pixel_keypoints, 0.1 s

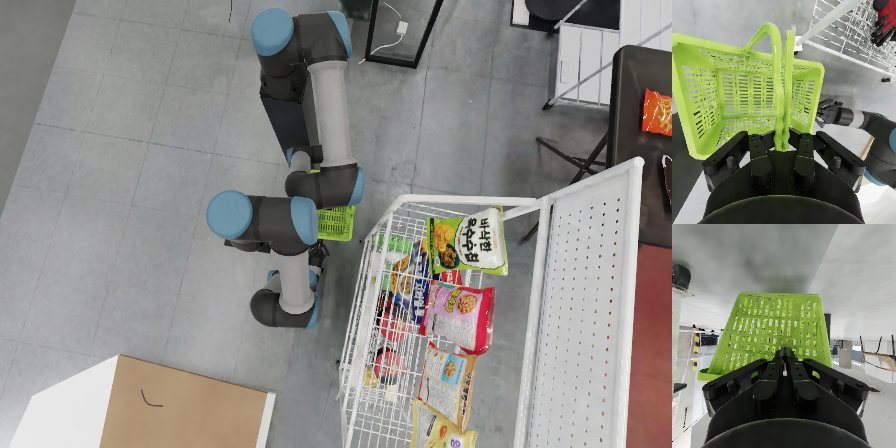R -81 82 1709, 19 -89 42, -98 -17 7, 1. L -35 -101 1544, -12 42 90, 0 90 -43, 0. Camera 1875, 0 -16 -99

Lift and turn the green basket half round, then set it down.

R480556500485524500484523500 L495448500493470501493466499
